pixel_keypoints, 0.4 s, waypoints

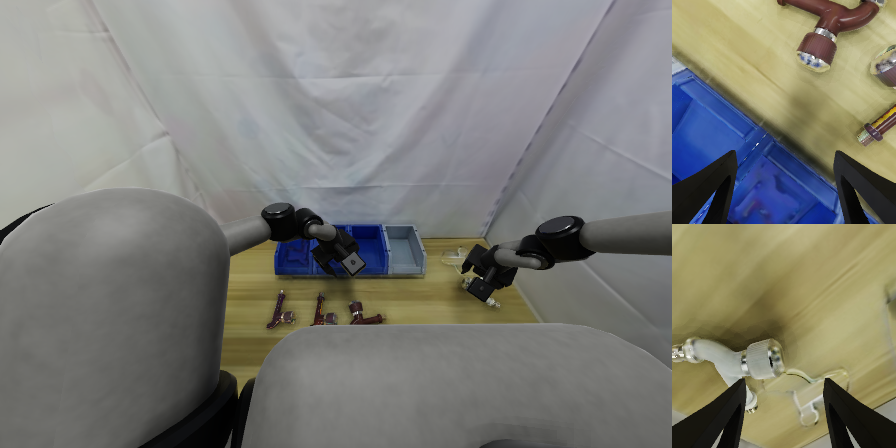R 394 151 575, 2 58 81, -74 -54 40, 49. L 20 118 558, 32 72 61, -78 56 -26, 61. Base. Camera 617, -1 -69 -72

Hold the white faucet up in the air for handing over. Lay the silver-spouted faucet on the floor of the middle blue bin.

R704552494684583513654562504 L517545446502594473530575478
